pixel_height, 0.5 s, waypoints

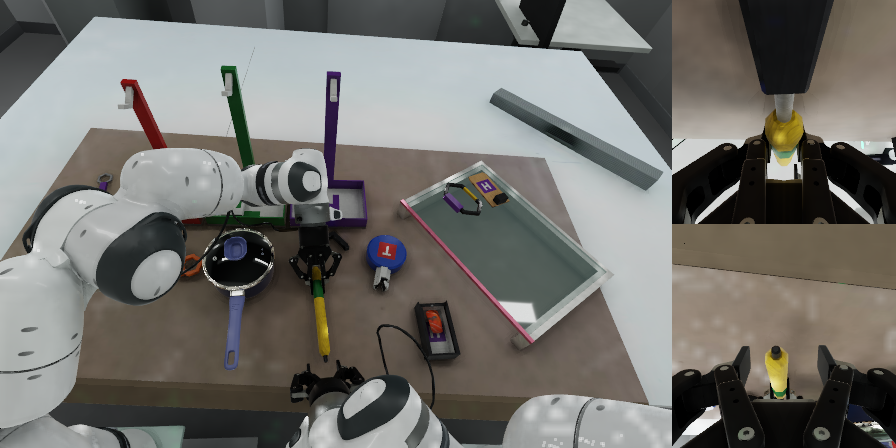R 16 786 175, -9 78 62, -99 -2 -13, 60. L -2 828 373, 10 63 -77, 99 0 13, 25. Camera 851, 4 82 57, 100 -5 0

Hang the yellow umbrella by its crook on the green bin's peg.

R343372103502525508499 L312276082500500500475
